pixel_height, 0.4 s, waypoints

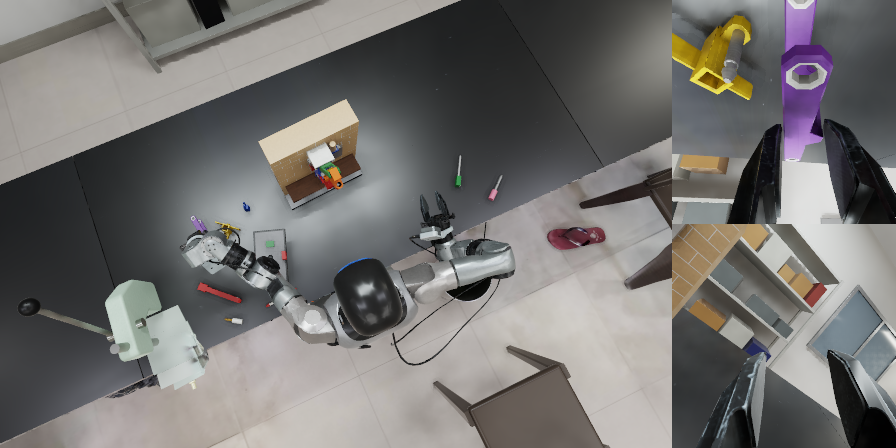R 247 1024 304, -36 -37 86, 76 -65 4, 37. L -397 1107 211, -26 87 42, -83 2 -55, 23. Camera 1189, -1 98 22, 100 1 0

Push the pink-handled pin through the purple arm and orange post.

R451198126467532529499 L199237090496500507488
